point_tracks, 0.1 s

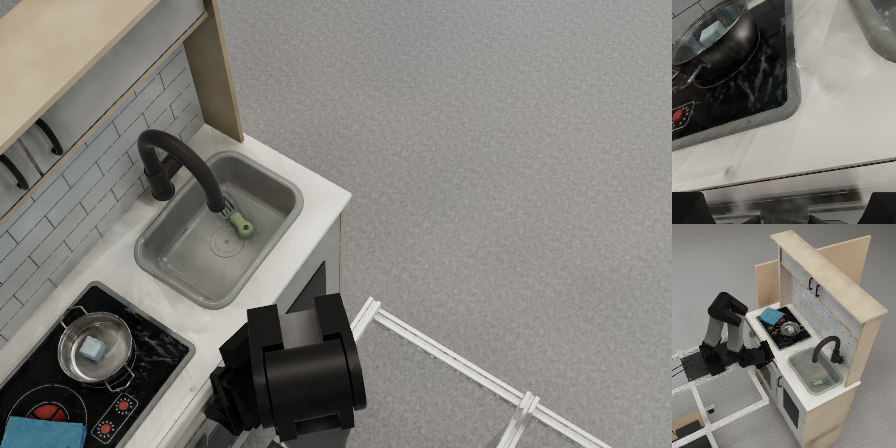R -167 263 1041, -83 1 56, 49 -45 74, 36. Camera 985, 0 -47 -88
0: (285.9, 417.6, 0.974)
1: (207.9, 419.0, 1.020)
2: (231.6, 394.1, 1.061)

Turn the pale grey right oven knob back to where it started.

0: (278.7, 426.3, 0.961)
1: (218.9, 409.7, 1.039)
2: (227.9, 399.3, 1.049)
